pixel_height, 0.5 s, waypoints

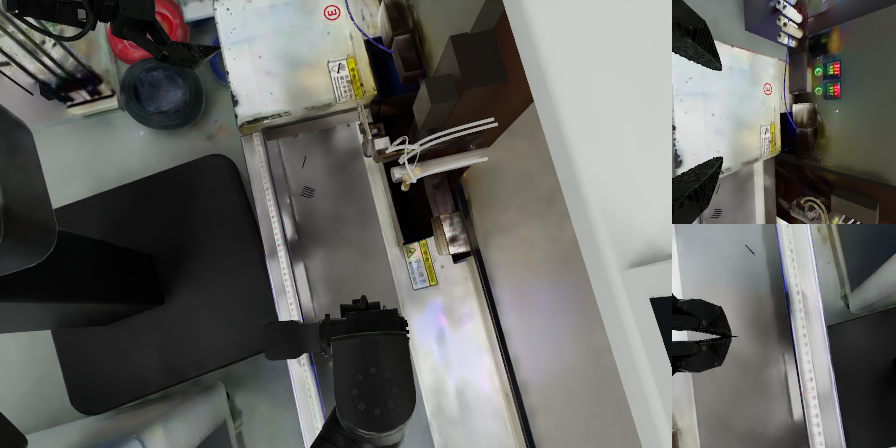R 37 839 -35, 1 100 -1, -8 2 100, 0. L -169 708 430, 81 57 14, 18 -1 -98, 95. Camera 887, 0 99 16, 100 0 0

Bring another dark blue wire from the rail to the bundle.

R318220037502531501499
